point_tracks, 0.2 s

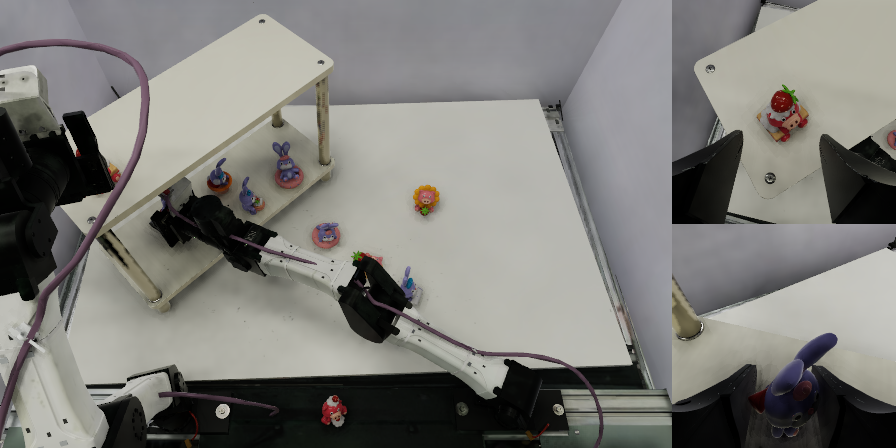R -359 -20 1016, -87 -35 35, 48 -75 45, 45. L -350 -80 652, -21 -54 82, 97 -20 11, 64. Camera 952, 0 -51 -86
0: (207.9, 235.0, 0.975)
1: (152.6, 225.9, 1.002)
2: (172.7, 202.6, 1.031)
10: (48.0, 210.7, 0.553)
11: (105.4, 158.2, 0.656)
12: (39.8, 170.1, 0.647)

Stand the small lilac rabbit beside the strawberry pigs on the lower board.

0: (208.2, 234.5, 0.974)
1: (160.2, 217.1, 1.011)
2: (166.4, 209.9, 1.020)
10: (48.2, 209.0, 0.555)
11: (105.7, 157.7, 0.658)
12: (40.3, 169.5, 0.649)
